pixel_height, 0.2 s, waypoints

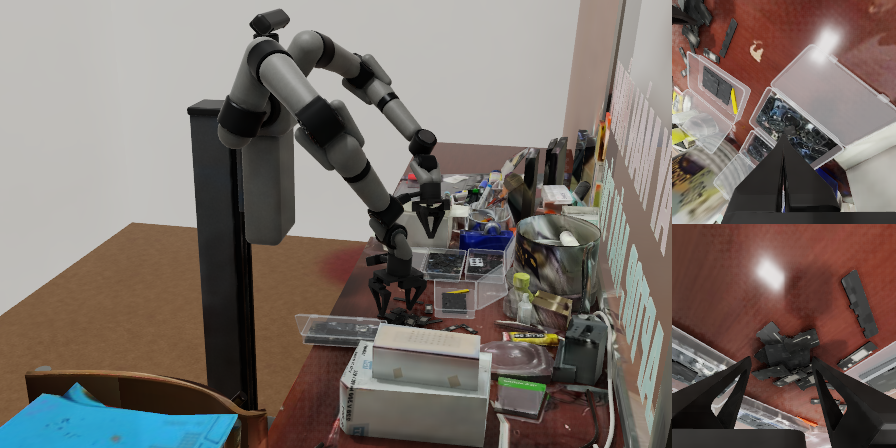R 139 796 1609, -5 100 -3, 86 5 51, 75. L 253 725 1905, 2 93 -38, -35 36 87, 0. Base. Camera 824, 0 34 94, 100 0 0

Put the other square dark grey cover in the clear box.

R397309027500500500501 L431234099501499500500 B500500500
